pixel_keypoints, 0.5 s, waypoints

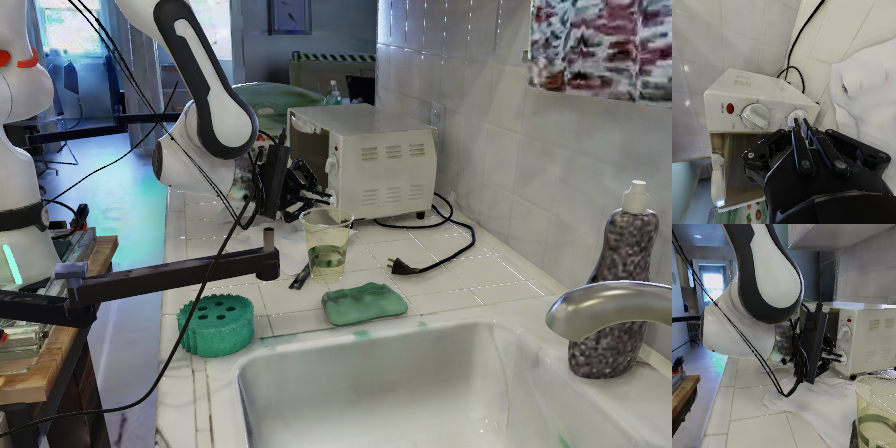R -25 -52 1137, 82 17 54, -21 98 1, 11. Camera 429, 0 -93 -36

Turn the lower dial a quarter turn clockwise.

R436445498490447498484478500
